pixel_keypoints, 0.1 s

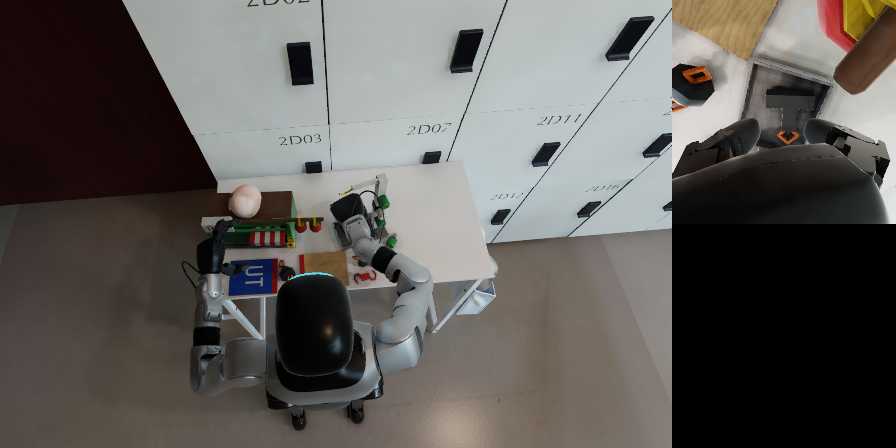R 36 -3 1136, 13 38 92, -59 -72 38, 37, tips -16 62 128, -17 107 125, -50 44 58. L -235 48 1027, 73 -24 64, -22 -97 -12, 95, tips 19 29 122, 20 140 131, 46 41 54. Camera 1085, -2 -46 -89

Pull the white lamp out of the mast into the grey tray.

R514473463518508475506479469t500499500i500500500 L364548500
